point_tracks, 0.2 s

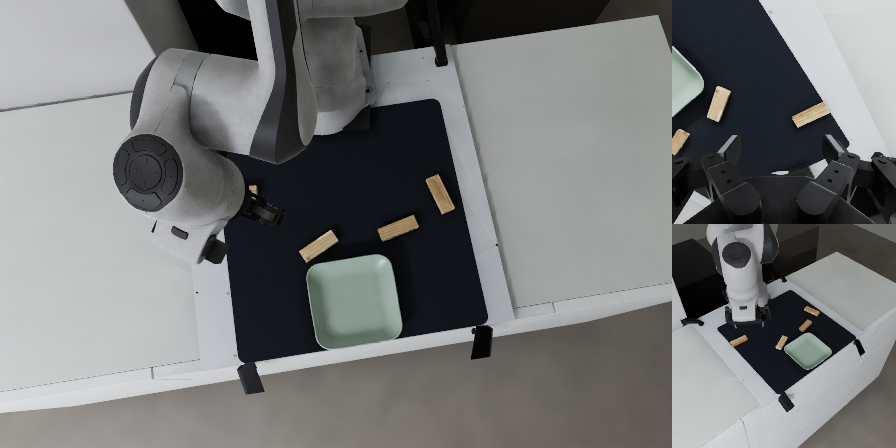R -134 -35 865, 12 4 99, -89 -43 13, 85. Camera 944, -1 -26 -97
0: (219.4, 192.9, 0.746)
1: (276.7, 215.7, 0.858)
2: (214.5, 185.3, 0.871)

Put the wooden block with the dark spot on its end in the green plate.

0: (217.3, 196.8, 0.810)
1: (269.0, 198.9, 0.928)
2: (203.8, 190.4, 0.932)
